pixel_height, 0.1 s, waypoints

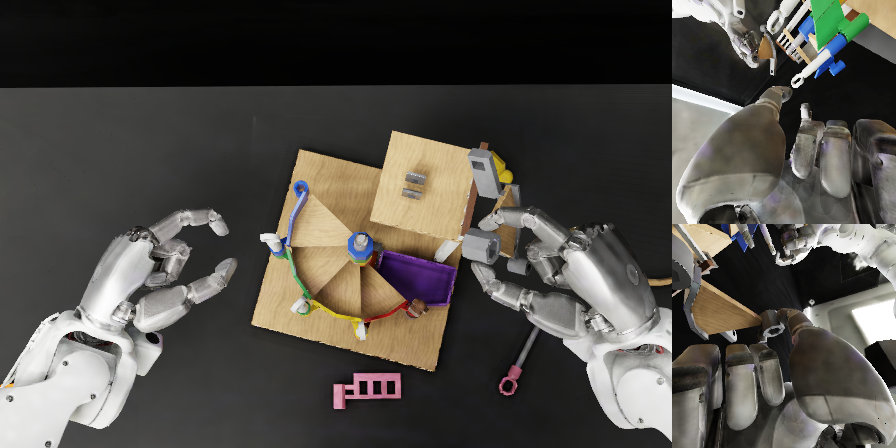R 147 726 125, -91 30 29, -19 32 -93, 28, tips -49 -76 196, -47 -114 197, -26 -77 96, -8 -80 90, 10 -86 79. L -123 812 140, 94 22 26, -27 0 96, 26, tips -47 78 193, -45 112 193, -25 79 99, -6 81 93, 14 87 84. Camera 1030, 0 98 20, 100 0 0

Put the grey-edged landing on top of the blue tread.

R401245385464493539472r500500500l500500500 L225248218500500501503t500500500i500500500m500500500
